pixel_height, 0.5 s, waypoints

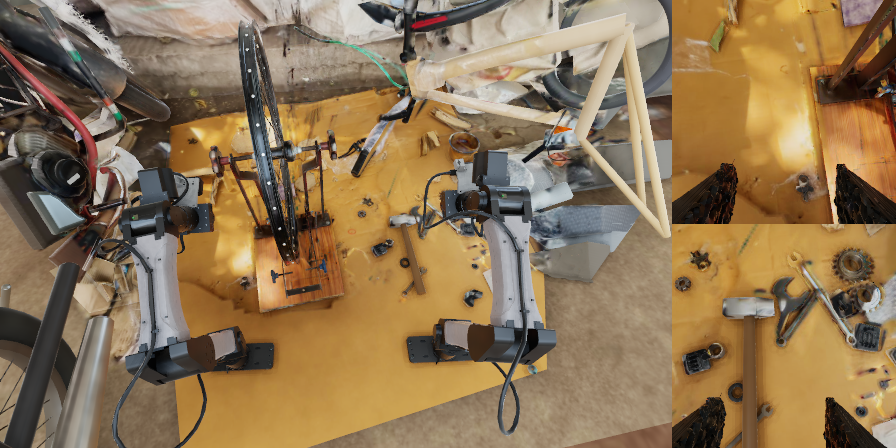R 282 665 475, -4 82 57, 100 0 7, 50. L -355 660 440, -5 82 56, 100 1 7, 50. Camera 958, -2 84 54, 100 2 0

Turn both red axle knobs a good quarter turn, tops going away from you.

R432188331551506505499 L200206329542493508499
